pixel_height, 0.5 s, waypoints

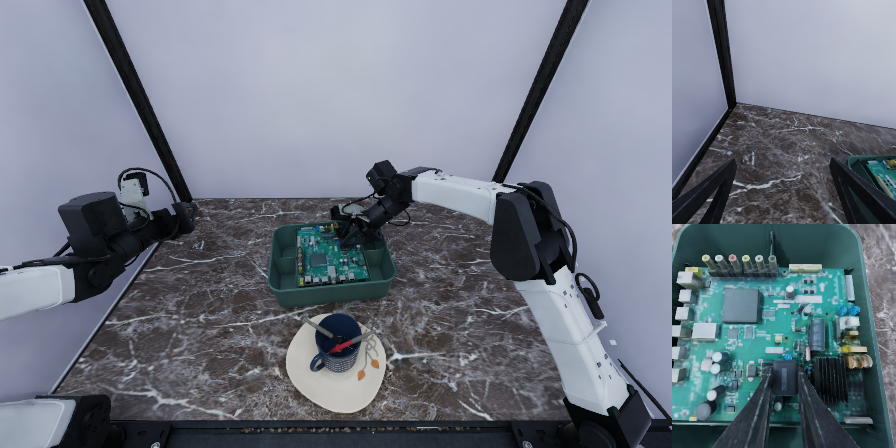R 21 484 502, -72 69 -8, -12 -1 99, 23. L -379 369 482, 6 25 97, 97 -22 0, 95. Camera 578, -1 65 76, 100 1 0

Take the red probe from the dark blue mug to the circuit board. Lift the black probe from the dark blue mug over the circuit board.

R346239101501501500511 L192225197471518497493
